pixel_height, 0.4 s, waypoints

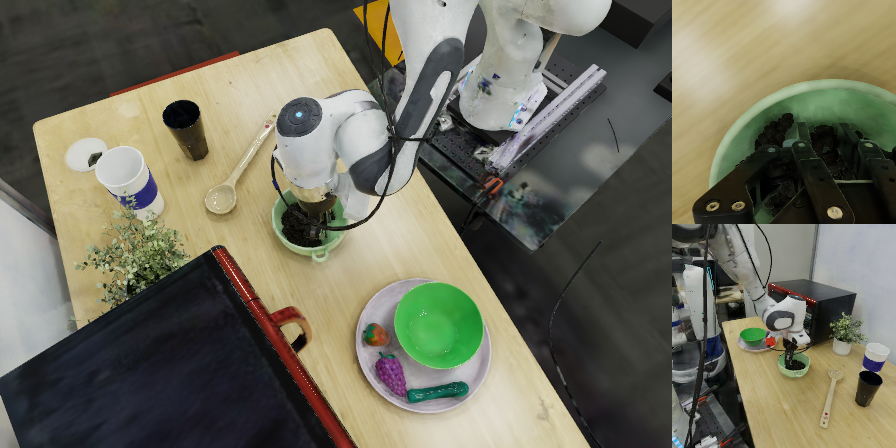R -29 921 461, 9 100 -2, -19 0 -98, 29. Camera 940, -1 89 45, 100 1 0

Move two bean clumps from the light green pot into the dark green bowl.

R323216066500500500471
